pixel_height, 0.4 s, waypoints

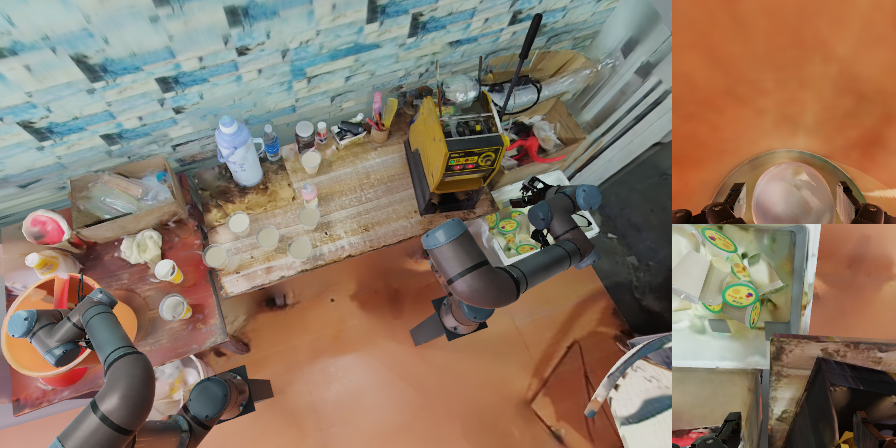R 677 1285 627, -17 89 43, -93 0 -36, 88. L -791 1380 206, 21 96 18, 54 4 -84, 76. Camera 1511, 0 93 38, 100 0 0

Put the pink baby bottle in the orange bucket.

R521198226 L088314278500500500499
